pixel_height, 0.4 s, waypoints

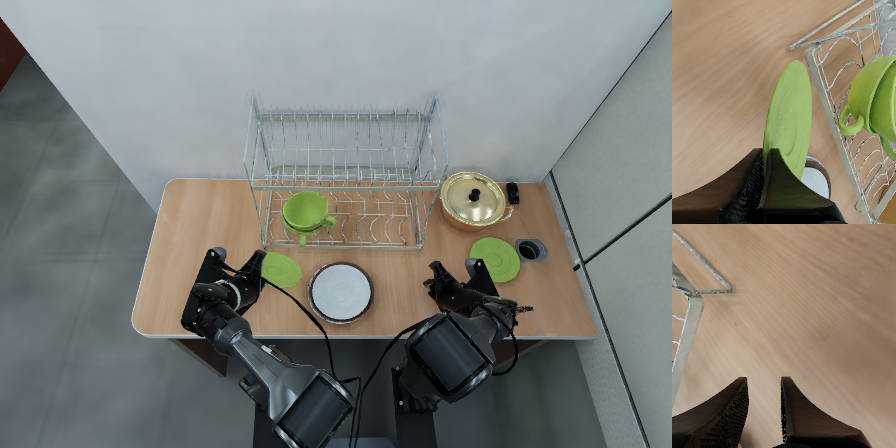R 235 875 346, -30 78 55, 45 63 -64, 23. L -155 807 330, 23 81 54, 40 -59 71, 5. Camera 936, 1 86 51, 100 -1 0

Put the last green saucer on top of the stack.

R486286050502563506501 L315286128495553496495
